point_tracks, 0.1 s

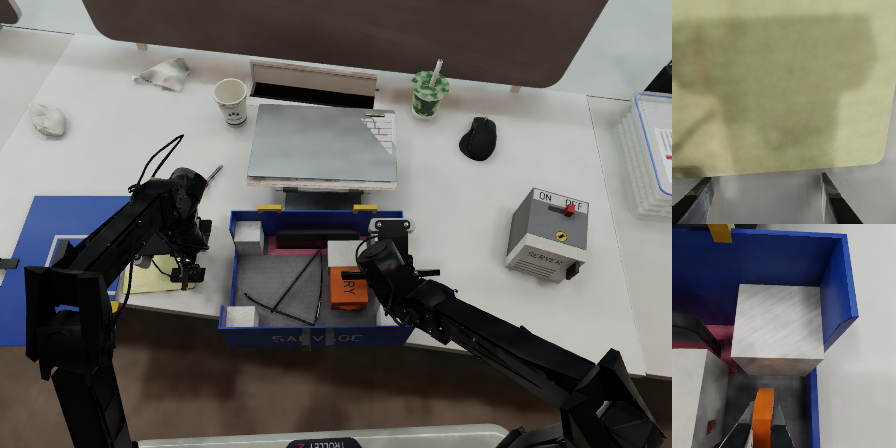R 93 69 851, -3 -25 97, 100 -1 3, 9. L -275 80 905, -3 50 87, -3 -87 50, 65. Camera 850, 4 -49 -87
0: (394.7, 284.3, 0.735)
1: (377.2, 260.1, 0.850)
2: (392.1, 259.9, 0.851)
10: (184.7, 235.5, 0.801)
11: (202.5, 244.9, 0.926)
12: (197.6, 283.1, 0.884)

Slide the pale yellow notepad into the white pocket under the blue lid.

0: (394.0, 284.9, 0.740)
1: (378.0, 260.3, 0.855)
2: (388.3, 260.2, 0.856)
10: (184.6, 235.4, 0.801)
11: (202.5, 244.8, 0.926)
12: (197.6, 283.2, 0.884)
